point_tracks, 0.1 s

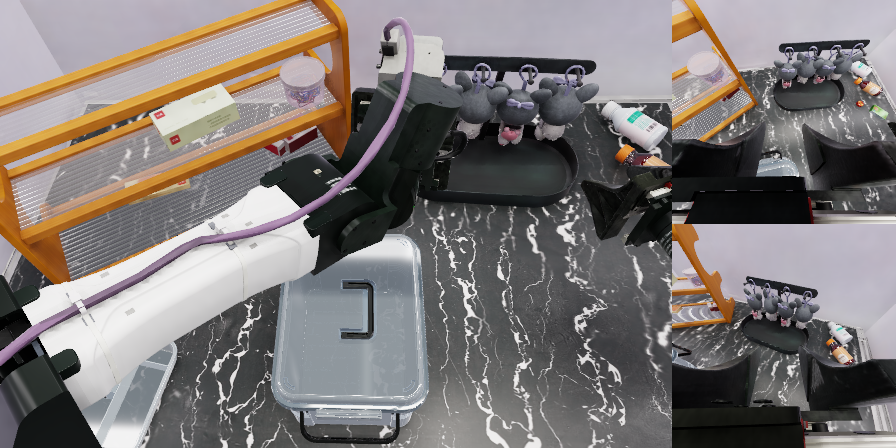R 330 -55 626, -29 -77 56, 95 -27 13, 57. L 85 -91 625, 24 -53 81, 97 13 -20, 56. Camera 705, -6 -56 -83
0: (680.3, 259.8, 0.559)
1: (584.4, 186.6, 0.622)
2: (642.1, 169.7, 0.631)
10: (391.5, 196.3, 0.528)
11: (439.7, 150.6, 0.617)
12: (376.1, 143.9, 0.633)

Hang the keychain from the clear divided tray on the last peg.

10: (391.1, 193.6, 0.521)
11: (440.6, 146.5, 0.610)
12: (375.4, 140.2, 0.626)
